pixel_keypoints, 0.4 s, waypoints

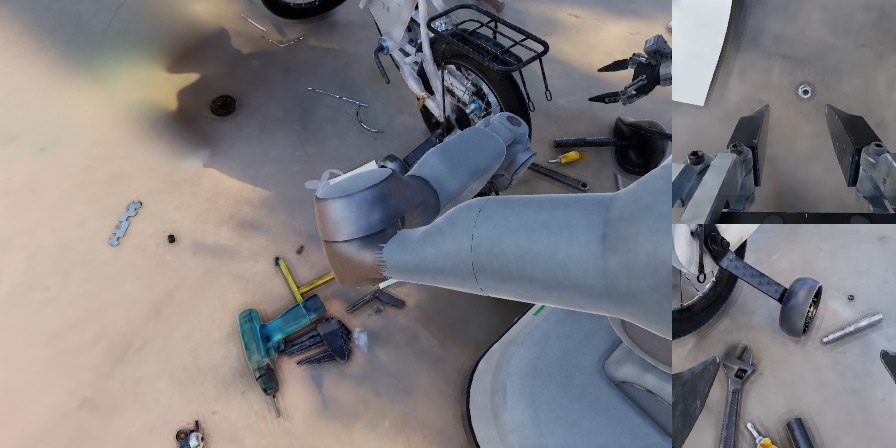R 591 -320 989, -71 -4 71, 46 -78 42, 101. L 272 -3 981, 1 44 90, 78 -56 27, 37. Camera 956, 0 -45 -89

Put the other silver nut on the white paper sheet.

L641460509637492506614508509
